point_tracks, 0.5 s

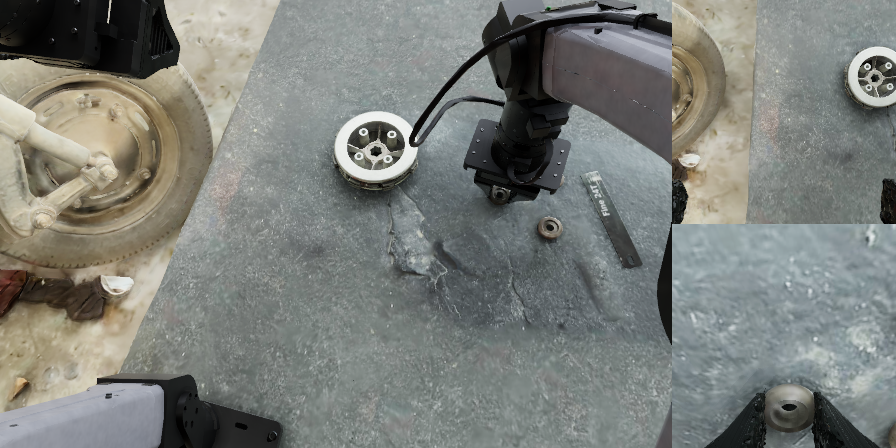R 210 -42 601, 11 42 90, 91 32 -26, 25. L -173 -140 367, 21 -6 98, 97 17 -19, 94. Camera 568, -11 -40 -91
0: (524.6, 135.9, 0.492)
1: (483.8, 185.8, 0.606)
2: (519.2, 196.4, 0.595)
10: (-37.2, -26.2, 0.250)
11: (180.1, 51.3, 0.356)
12: (51.4, 37.3, 0.378)

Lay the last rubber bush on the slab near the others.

0: (524.2, 135.3, 0.493)
1: (476.8, 182.7, 0.609)
2: (525.6, 197.3, 0.593)
10: (-37.5, -26.3, 0.250)
11: (180.0, 51.2, 0.356)
12: (51.2, 37.3, 0.378)
